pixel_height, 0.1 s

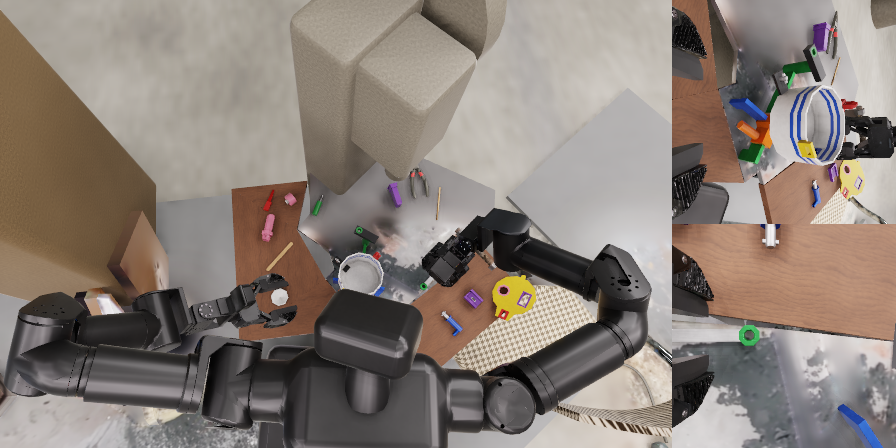R 293 1278 286, -21 96 -19, -71 -1 70, 34. L -106 1164 205, 76 57 31, 37 0 -93, 55. Camera 1302, 1 95 32, 100 -1 0

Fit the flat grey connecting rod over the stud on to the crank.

R434276016500500500499 L290296138500500500501
